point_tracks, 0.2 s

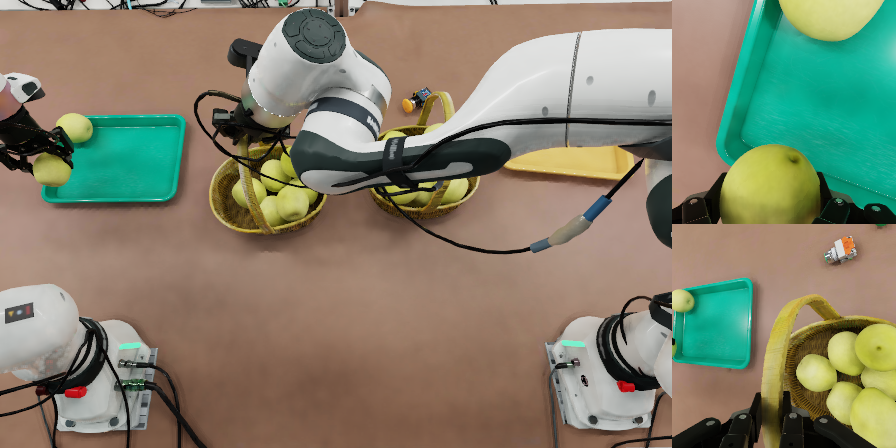R -175 -157 765, -43 14 89, 90 10 42, 20. L -655 -125 957, 5 57 82, 93 -33 18, 71. Camera 938, -1 -35 -94
0: (259.3, 115.5, 0.658)
1: (231.2, 137.5, 0.756)
2: (252.8, 141.5, 0.773)
10: (19.6, 131.4, 0.858)
11: (74.9, 164.4, 0.965)
12: (33.8, 176.5, 0.948)

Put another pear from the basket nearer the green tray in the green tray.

0: (260.9, 118.4, 0.663)
1: (239.0, 141.5, 0.767)
2: (249.7, 143.3, 0.775)
10: (18.4, 132.3, 0.877)
11: (63.1, 169.1, 0.976)
12: (40.3, 175.0, 0.968)
